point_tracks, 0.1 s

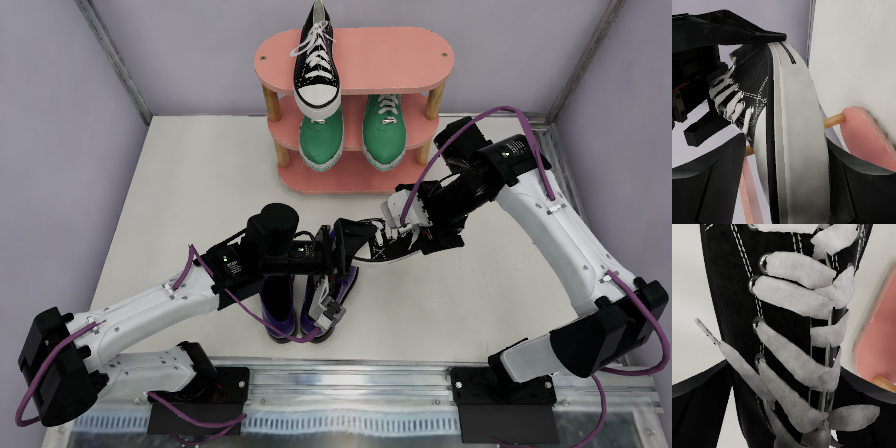R 155 11 805, -53 44 73, -34 -89 29, 73. L 51 28 770, 95 4 32, -30 45 84, 54. Camera 947, -2 -51 -86
0: (469.2, 199.2, 0.717)
1: (430.4, 253.3, 0.792)
2: (410.4, 207.9, 0.818)
10: (298.4, 237.9, 0.732)
11: (357.6, 248.0, 0.801)
12: (372.5, 230.6, 0.739)

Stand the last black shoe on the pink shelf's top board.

0: (469.3, 199.1, 0.718)
1: (426.0, 243.0, 0.797)
2: (414.7, 217.4, 0.813)
10: (300.6, 238.3, 0.731)
11: (363.0, 244.1, 0.785)
12: (370.0, 235.7, 0.757)
